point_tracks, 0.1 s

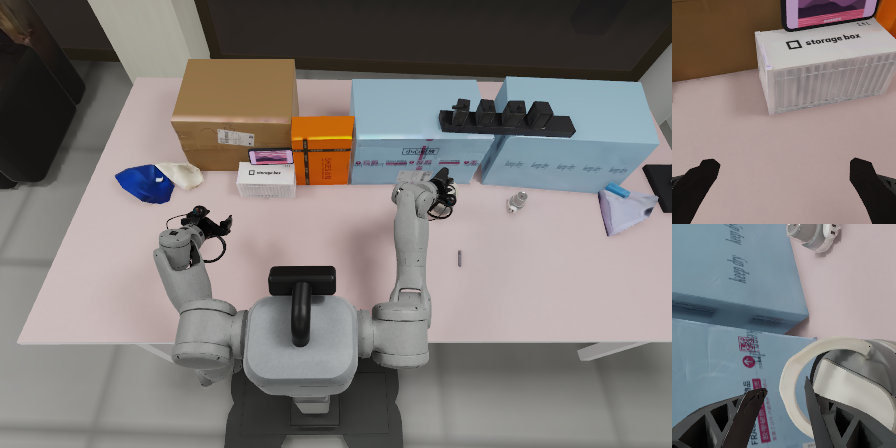R 386 -128 1311, 65 -22 73, -24 85 47, 29. L -386 -31 1281, 19 -39 90, 97 22 -10, 82. Camera 1276, 2 -48 -88
0: (434.2, 191.5, 1.223)
1: (453.7, 179.2, 1.299)
2: (448.2, 192.3, 1.322)
10: (200.1, 229.4, 1.172)
11: (233.0, 218.1, 1.275)
12: (203.8, 211.2, 1.286)

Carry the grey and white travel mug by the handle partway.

0: (436.8, 190.4, 1.216)
1: (455.2, 179.2, 1.296)
2: (447.6, 191.1, 1.320)
